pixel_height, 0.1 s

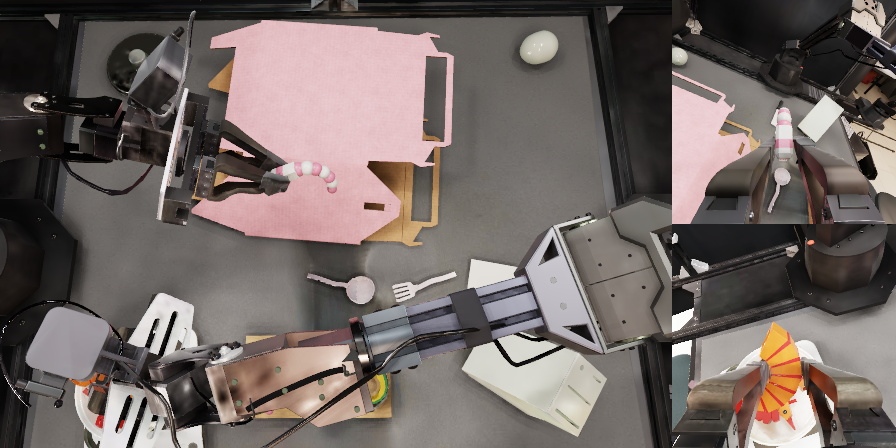R -249 531 -26, -77 64 2, 18 19 97, 24. L -64 475 171, 94 32 -11, 4 -43 -90, 14. Camera 698, -1 97 24, 100 1 0

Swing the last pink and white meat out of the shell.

R110371150501498501476 L280173220498499500486
